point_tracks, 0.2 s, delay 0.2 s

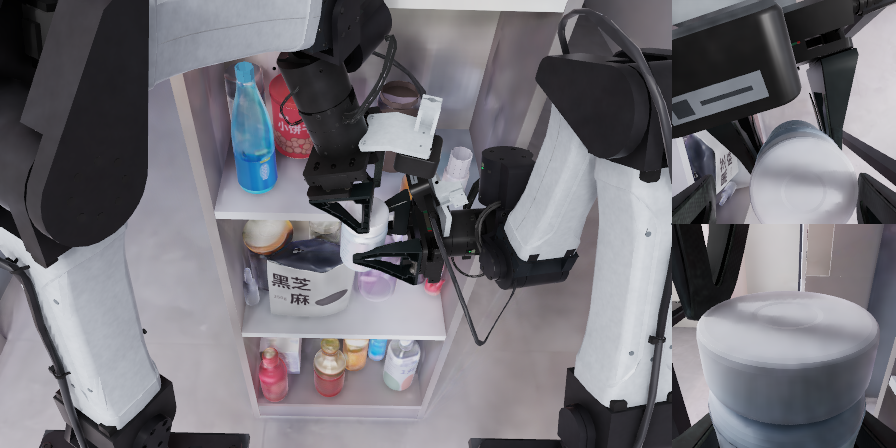R 32 19 652, -100 7 -4, -8 -76 64, 51. L 35 -28 611, 33 67 67, -22 74 -63, 70. Camera 283, 2 -65 -76
0: (460.5, 233.1, 0.657)
1: (365.8, 263.7, 0.629)
2: (359.5, 217.9, 0.675)
10: (331.8, 114.7, 0.531)
11: (359.2, 229.3, 0.583)
12: (373.7, 172.6, 0.640)

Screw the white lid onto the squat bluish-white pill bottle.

0: (460.2, 233.3, 0.659)
1: (365.2, 257.9, 0.637)
2: (360.3, 223.8, 0.673)
10: (318.0, 83.1, 0.506)
11: (352.1, 203.6, 0.560)
12: (366.9, 145.4, 0.615)
